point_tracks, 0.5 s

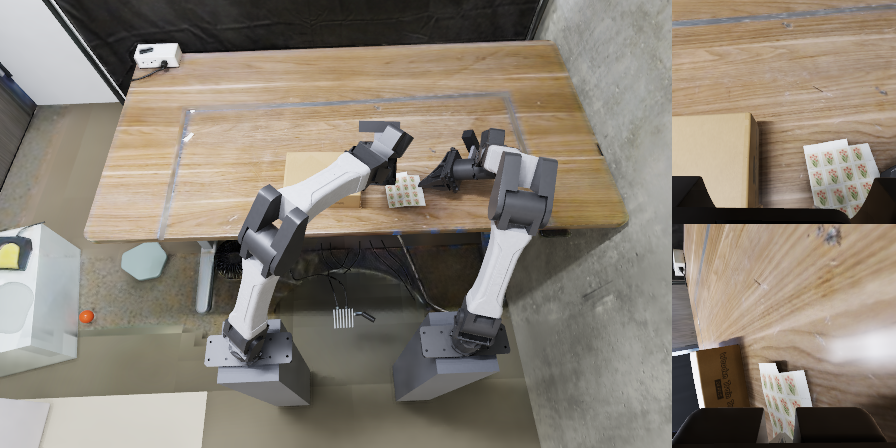R 237 -108 1087, -76 -3 65, 53 55 64, 0. L 102 -119 1017, 9 -25 96, 100 4 -8, 42. Camera 952, -2 -47 -88
0: (464.8, 182.9, 1.008)
1: (421.0, 182.3, 1.080)
2: (423.9, 186.8, 1.093)
10: (376.5, 185.2, 0.901)
11: (388.0, 178.2, 1.015)
12: (363.8, 177.3, 1.019)

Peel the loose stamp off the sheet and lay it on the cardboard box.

0: (461.9, 190.3, 1.031)
1: (419.7, 191.2, 1.106)
2: (422.7, 195.7, 1.118)
10: (406.6, 190.0, 0.930)
11: (408.7, 182.5, 1.047)
12: (385.5, 184.1, 1.046)
